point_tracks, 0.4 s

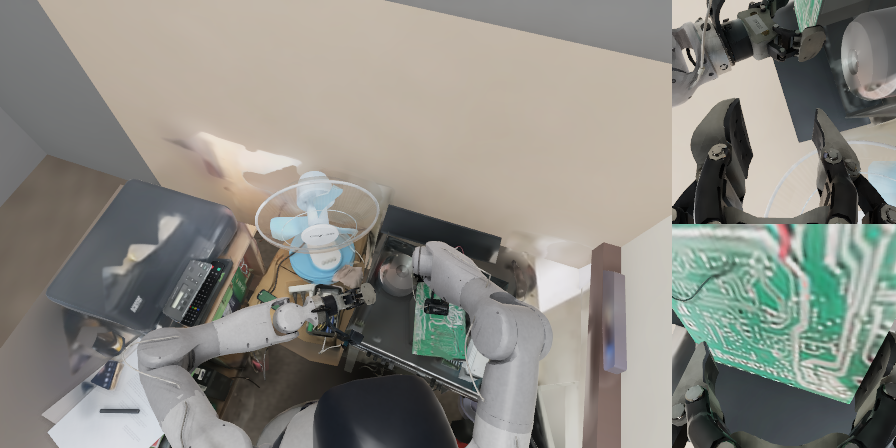R 308 172 1235, 23 32 92, -96 -5 26, 110. L 97 200 1123, 93 -20 32, -24 33 91, 49. Camera 1293, 2 -48 -88
0: (433.9, 270.8, 1.124)
1: (455.3, 280.7, 1.218)
2: (412.9, 276.9, 1.251)
10: (331.1, 305.2, 1.085)
11: (366.3, 295.8, 1.155)
12: (374.0, 291.9, 1.092)

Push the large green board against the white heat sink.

0: (438.1, 271.3, 1.124)
1: (459.8, 282.7, 1.215)
2: (417.3, 276.8, 1.252)
10: (331.1, 305.2, 1.085)
11: (366.2, 295.8, 1.155)
12: (374.1, 291.8, 1.091)
